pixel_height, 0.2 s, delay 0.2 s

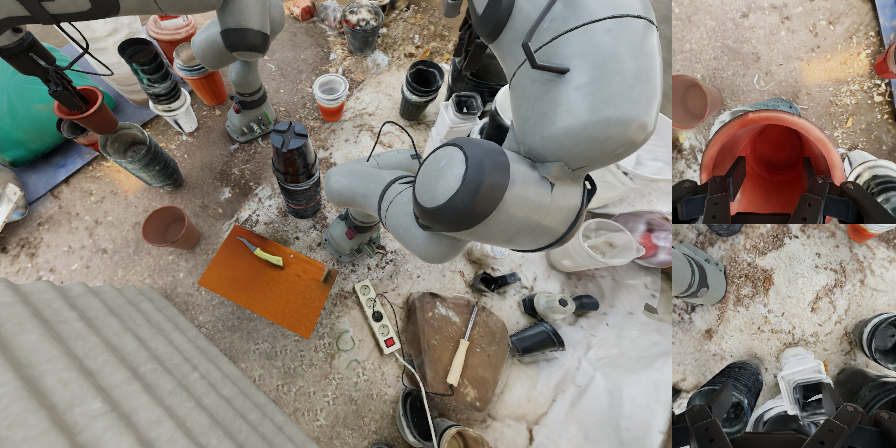R 304 425 580, 0 100 -1, 13 1 99, 88. L -660 489 517, -2 100 -4, -58 2 82, 59. Camera 863, 0 93 36, 100 0 0

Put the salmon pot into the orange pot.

R457070438 L065096425500495499529
